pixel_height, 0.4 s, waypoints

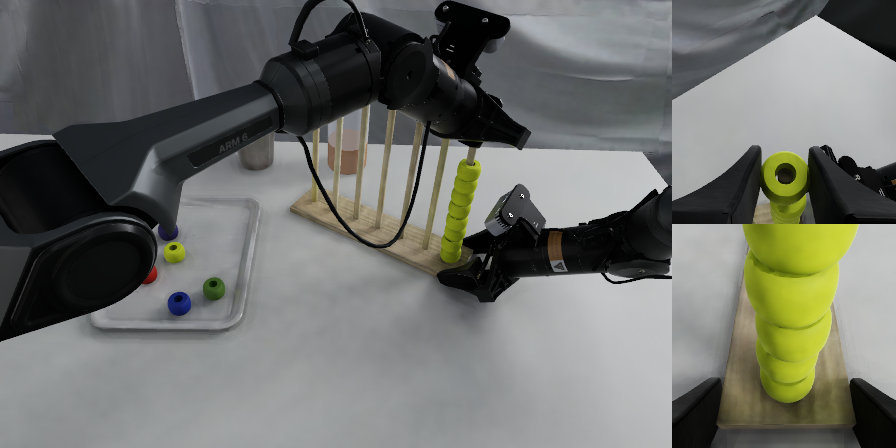R 182 501 485, -69 58 43, 54 2 84, 71. L 169 292 503, 59 58 56, 69 0 -73, 27. Camera 513, 1 67 74, 100 -2 0

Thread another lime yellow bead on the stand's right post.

R459260012500500500492 L478127215502500499485
